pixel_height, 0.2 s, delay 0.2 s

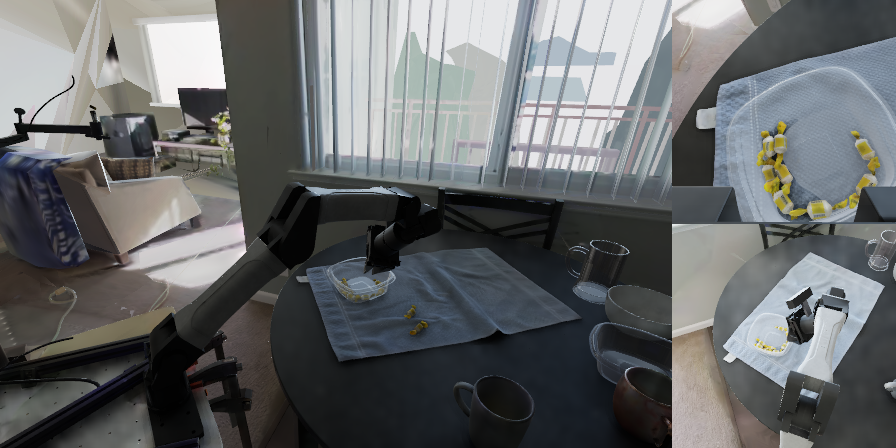R 89 469 770, -29 67 68, 95 26 15, 20. Camera 587, 0 40 92, 100 0 0

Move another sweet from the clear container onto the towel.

R368269121500499501499
